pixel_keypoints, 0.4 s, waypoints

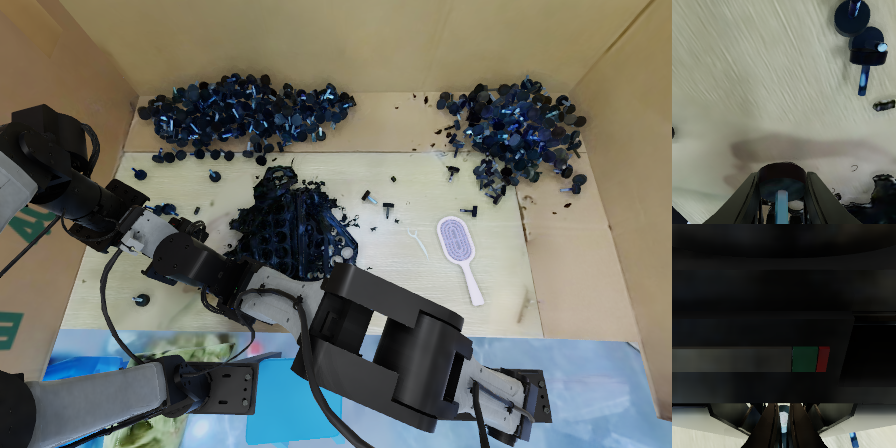R -326 17 525, -87 -35 36, 46 -84 29, 7. L -340 13 538, -1 33 95, 47 -83 29, 23. Camera 607, -1 -34 -94

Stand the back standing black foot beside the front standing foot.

R396564474338535477349510481 L256472498311505492304519505
